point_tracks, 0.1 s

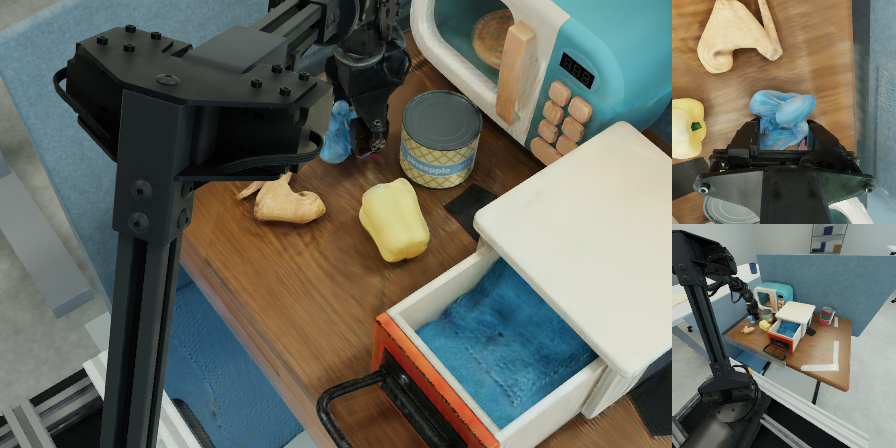R 14 -86 736, -6 44 90, -39 -84 39, 40. Camera 593, 0 -57 -82
0: (365.1, 29.9, 0.629)
1: (367.2, 150.0, 0.725)
2: (338.9, 93.4, 0.748)

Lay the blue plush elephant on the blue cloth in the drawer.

0: (364.2, 30.4, 0.627)
1: (355.4, 131.5, 0.731)
2: (346.0, 112.5, 0.738)
